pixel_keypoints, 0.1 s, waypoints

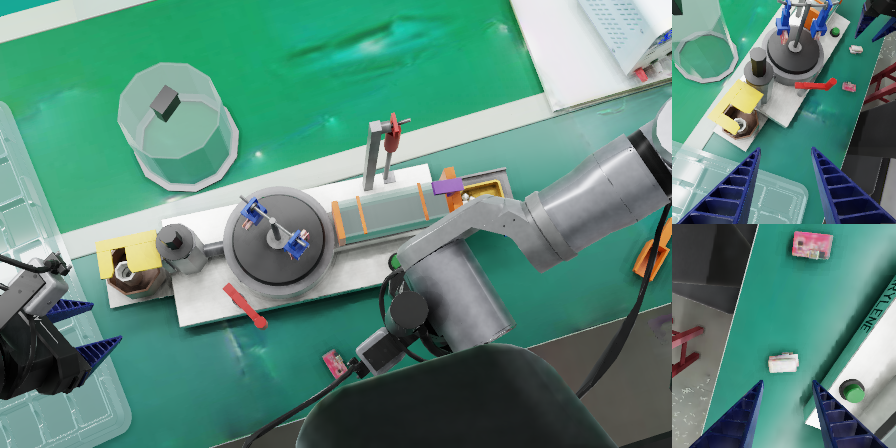R 111 116 1066, -5 25 97, -63 -76 17, 50. L -264 111 925, 54 -17 82, 69 65 -32, 52. Camera 1119, 0 -23 -97

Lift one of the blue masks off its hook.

R606610502609668501571601502 L174696501288685499247614501
